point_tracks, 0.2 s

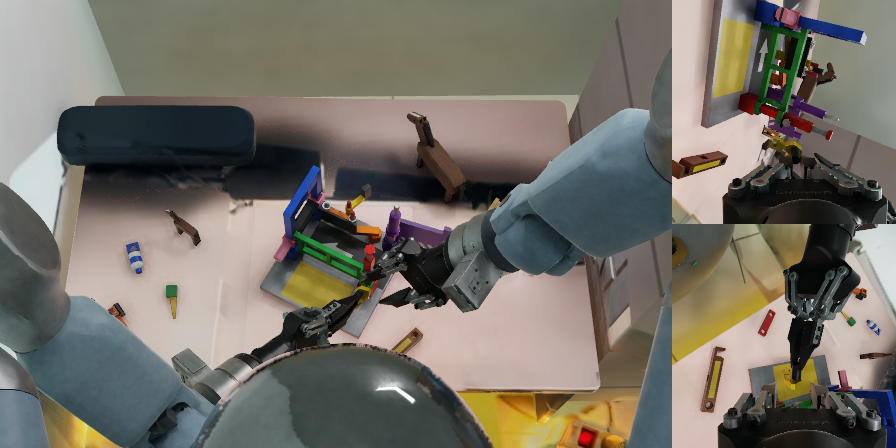R 53 88 1139, -56 28 78, -65 -73 -21, 37. L 21 106 1146, 68 -46 58, -2 -80 -60, 10. Camera 1215, 0 -43 -90
0: (433.9, 268.9, 1.045)
1: (389.1, 305.3, 1.145)
2: (361.8, 275.0, 1.133)
10: (288.1, 351.2, 1.076)
11: (351.4, 294.3, 1.136)
12: (351.7, 311.1, 1.155)

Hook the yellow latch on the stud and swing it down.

0: (428.4, 271.9, 1.051)
1: (384.4, 307.9, 1.151)
2: (356.8, 277.2, 1.139)
10: (288.0, 351.1, 1.076)
11: (351.5, 297.2, 1.140)
12: (351.7, 308.3, 1.152)
